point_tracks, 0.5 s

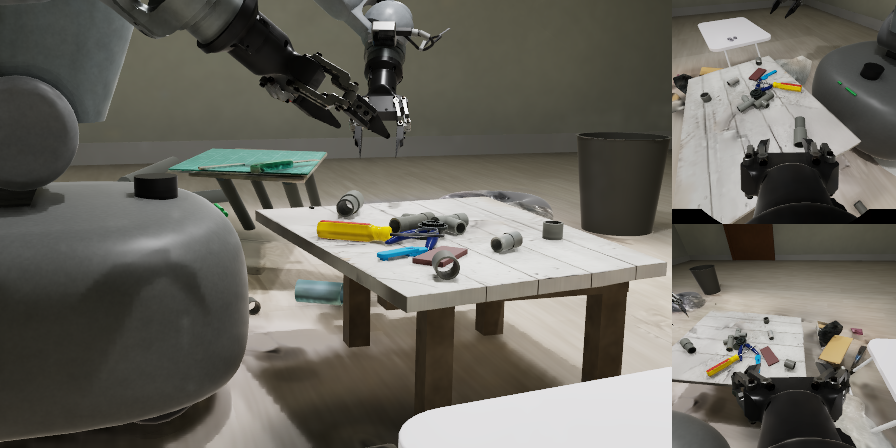R 26 -99 867, 69 50 52, 49 20 -85, 97. L 70 -119 1375, -8 83 -55, -99 -2 11, 57. Camera 459, 0 -98 -19
0: (276.9, 60.0, 0.805)
1: (333.2, 124.2, 0.917)
2: (391.2, 135.7, 0.818)
10: (381.7, 98.2, 1.441)
11: (354.9, 152.0, 1.379)
12: (401.6, 152.5, 1.370)

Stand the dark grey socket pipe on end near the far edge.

10: (363.7, 111.7, 1.451)
11: (332.3, 165.1, 1.392)
12: (378.5, 166.5, 1.378)
